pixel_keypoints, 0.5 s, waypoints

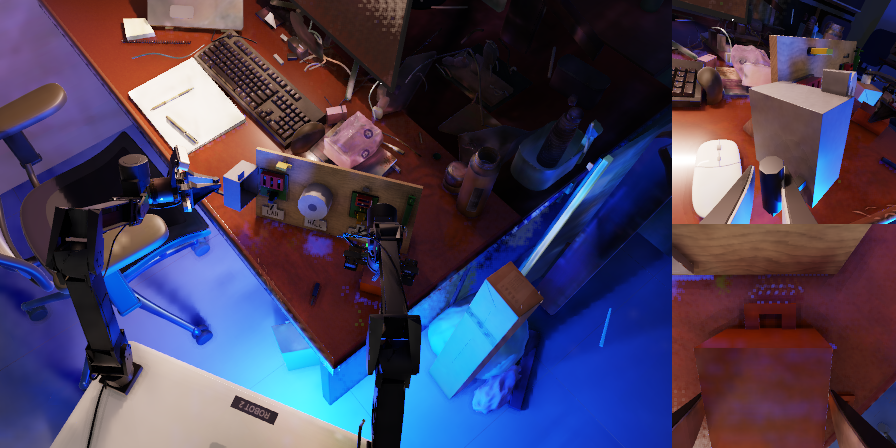R 102 114 1333, 4 36 93, 96 25 -14, 87. L -288 -96 1357, 94 -16 30, 33 64 -70, 20. Camera 1244, 0 -51 -86

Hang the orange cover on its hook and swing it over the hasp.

R545549507521564506566582507 L328450500381446502378434498
